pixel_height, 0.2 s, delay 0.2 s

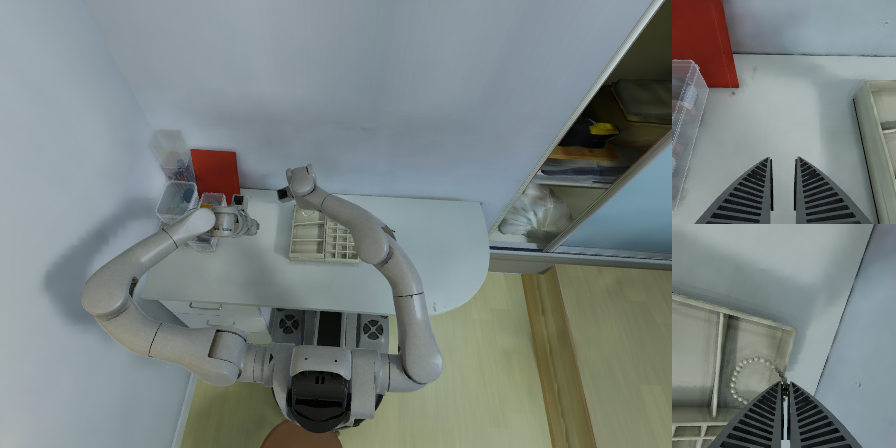R -93 1108 826, 1 91 41, -23 -39 89, 5. L -300 1101 702, 1 87 50, 100 1 -3, 23. Camera 1220, 1 84 55, 100 -1 0

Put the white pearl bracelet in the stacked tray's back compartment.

R310205090500500500495 L252227119500500500501
